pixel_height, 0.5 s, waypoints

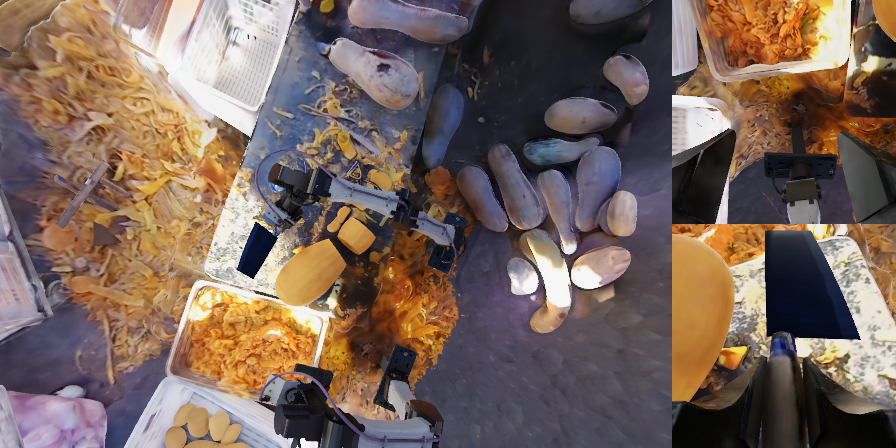R -175 1125 134, -55 47 -69, -80 -5 60, 30. L -73 1009 -303, -42 89 17, 37 0 93, 87. Camera 1307, 0 99 13, 100 0 0

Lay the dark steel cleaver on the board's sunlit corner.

R277242101493483494470 L308387298
